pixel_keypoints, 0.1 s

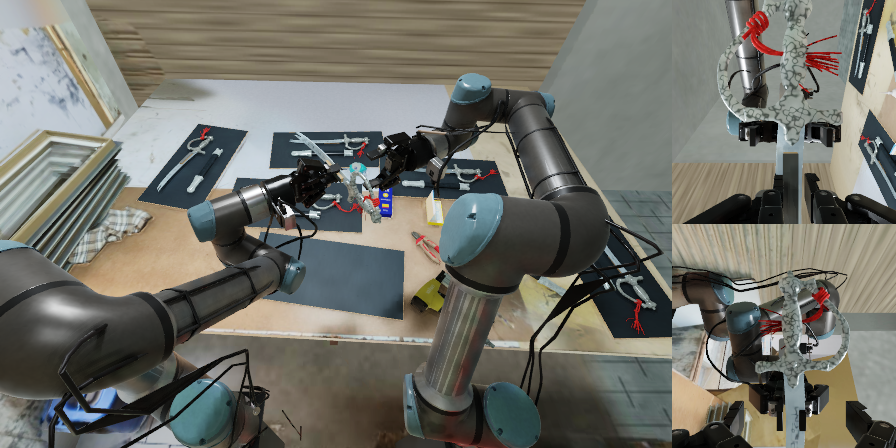R 69 -118 753, -87 38 -33, 3 -62 -78, 87. L -2 -117 751, 87 -38 33, -2 63 78, 21. Camera 956, 2 -63 -78

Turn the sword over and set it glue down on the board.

R567402497524447489527403505 L452451501499429490499419511
